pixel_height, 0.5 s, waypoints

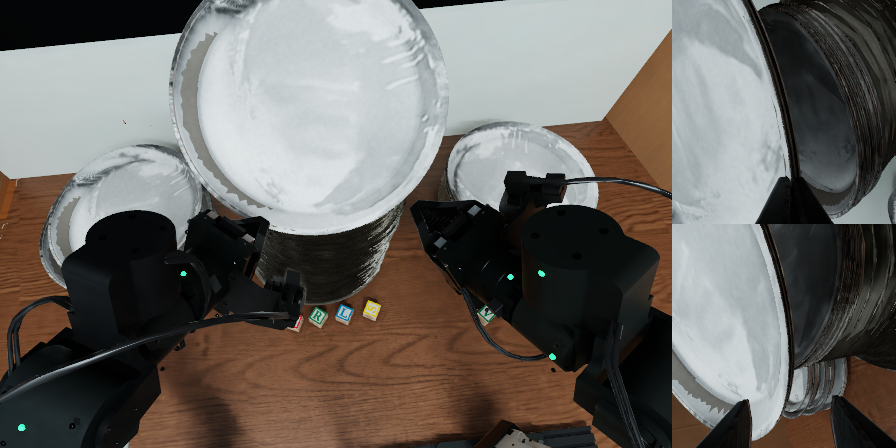R 90 400 213, -47 43 77, 49 85 -18, 37. L -98 422 219, 39 47 79, -38 87 -33, 4. Camera 912, -2 89 46, 100 2 0

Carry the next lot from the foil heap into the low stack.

R404201492500499502501 L258228490500500500496
